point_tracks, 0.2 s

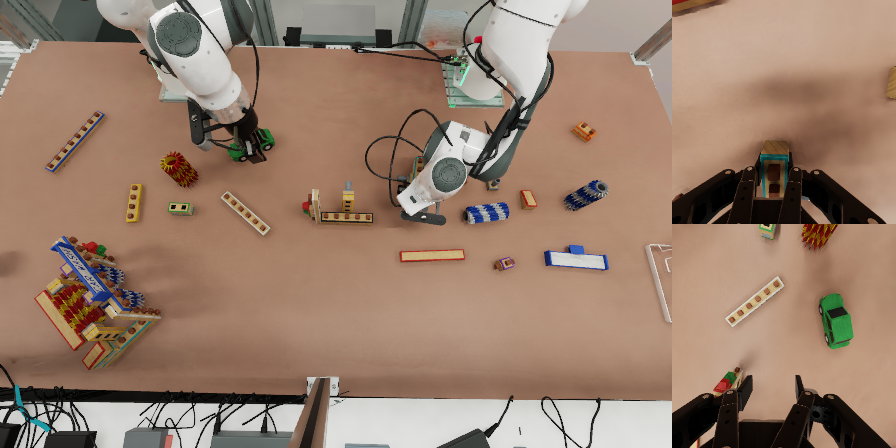R -194 -191 803, 11 26 96, -22 -93 28, 57. L 251 -86 998, 5 6 100, -98 -17 6, 32. Camera 935, 0 -32 -95
0: (241.5, 121.9, 0.688)
1: (262.4, 162.2, 0.792)
2: (257.8, 135.9, 0.814)
10: (423.9, 190.7, 0.878)
11: (407.0, 195.6, 0.999)
12: (423.5, 198.3, 0.996)

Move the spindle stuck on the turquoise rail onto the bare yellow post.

0: (252.3, 113.5, 0.692)
1: (276.5, 155.8, 0.790)
2: (265.7, 133.5, 0.818)
10: (423.9, 190.6, 0.878)
11: (412.1, 196.4, 0.998)
12: (418.4, 197.4, 0.997)
